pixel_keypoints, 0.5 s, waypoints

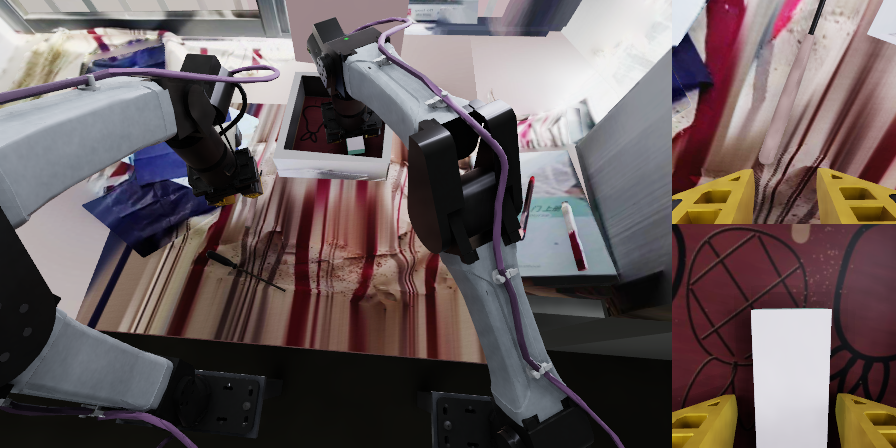R 34 -184 680, 9 13 99, 99 -16 -7, 47. L -163 -52 575, 9 33 94, 97 -26 0, 28. Camera 571, -4 -41 -91

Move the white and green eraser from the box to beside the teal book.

R514329518502372515531365515 L356399420411454431383484415
